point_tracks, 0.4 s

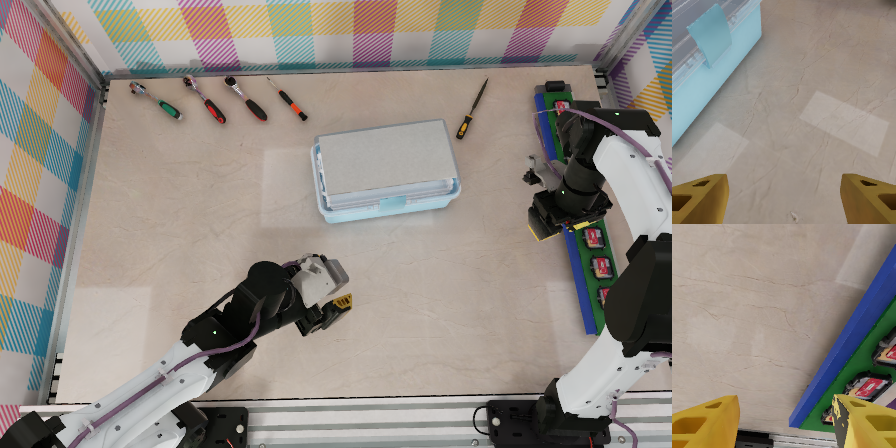R 387 9 839, 9 56 82, 95 -30 10, 46. L -1 99 802, 73 -23 64, 53 79 -32, 56. Camera 902, -2 -36 -93
0: (579.7, 186.3, 0.741)
1: (540.1, 234.9, 0.836)
2: (574.5, 223.6, 0.843)
10: (277.0, 308.0, 0.726)
11: (347.4, 302.1, 0.790)
12: (323.5, 264.8, 0.815)

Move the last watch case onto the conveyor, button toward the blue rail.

0: (578.2, 186.3, 0.728)
1: (536.0, 231.7, 0.828)
2: (569.8, 219.6, 0.835)
10: (277.0, 308.0, 0.726)
11: (347.6, 302.3, 0.790)
12: (323.3, 264.4, 0.815)
